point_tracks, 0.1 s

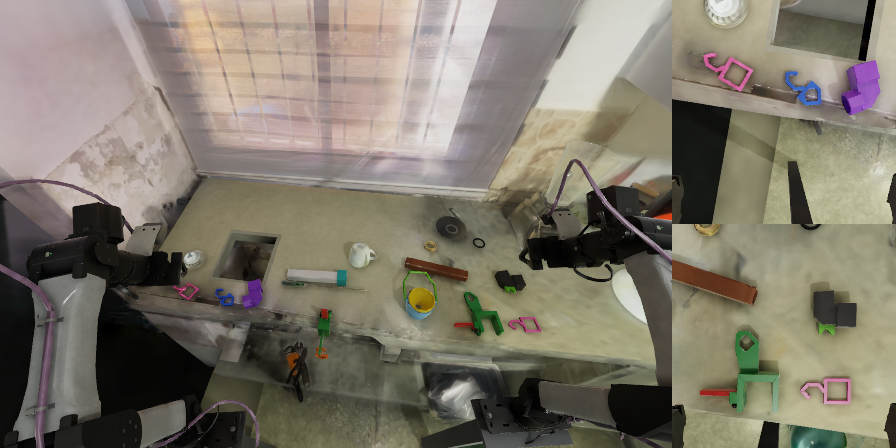R 490 76 686, -1 23 97, 100 -4 2, 90. L -392 108 654, -2 23 97, 100 -3 3, 90. Camera 875, 0 -64 -77
0: (586.6, 248.7, 0.570)
1: (520.6, 257.3, 0.685)
2: (566.4, 255.3, 0.687)
10: (125.2, 267.3, 0.537)
11: (186.5, 270.9, 0.656)
12: (137.0, 272.8, 0.653)

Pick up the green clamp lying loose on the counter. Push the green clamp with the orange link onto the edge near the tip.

0: (582.9, 251.3, 0.578)
1: (518.5, 259.8, 0.693)
2: (563.8, 258.1, 0.695)
10: (133.3, 265.3, 0.548)
11: (192.0, 269.3, 0.667)
12: (143.2, 271.2, 0.663)
